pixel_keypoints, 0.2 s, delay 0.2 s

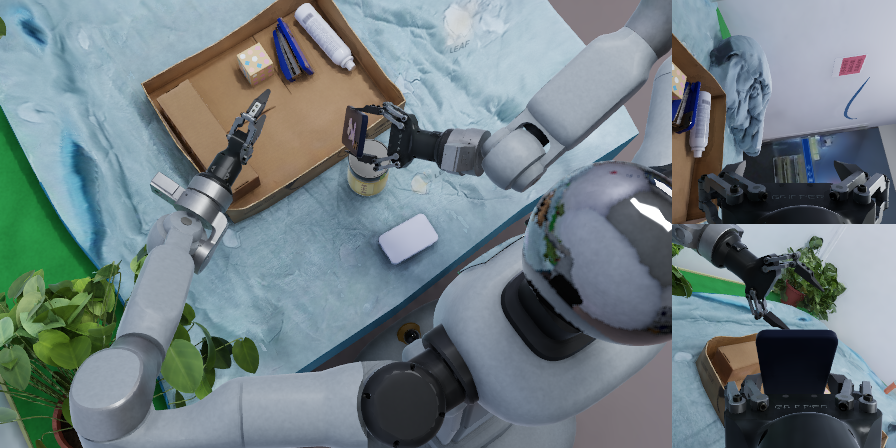R 28 -163 1279, -85 -23 47, 13 -96 -24, 72. L -121 -212 1273, 46 -83 32, 16 -27 -95, 101. Camera 1443, 0 -28 -96

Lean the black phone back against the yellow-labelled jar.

R580383491519392494525351511 L397401500434294498429341502
